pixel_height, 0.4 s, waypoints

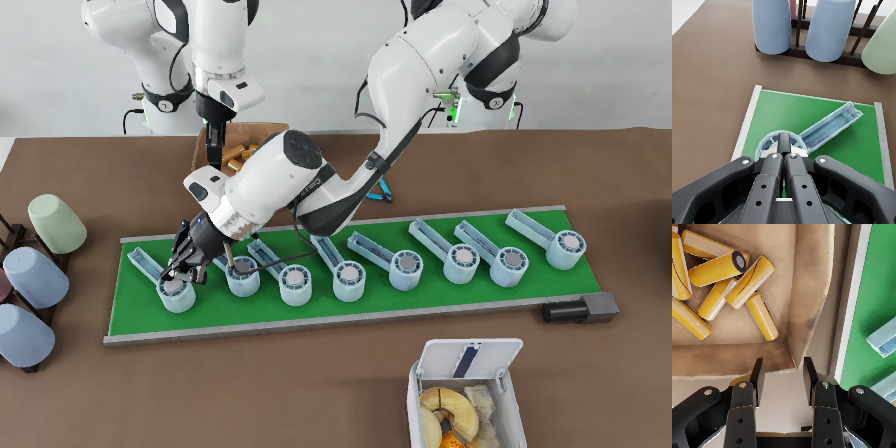R -223 752 712, -16 98 -12, 8 -11 -99, 38. L -270 769 455, -68 70 -19, -28 0 96, 0. Camera 880, 2 80 59, 100 -2 0

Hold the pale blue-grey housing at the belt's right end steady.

R224169068491456502499 L169275110500500500499
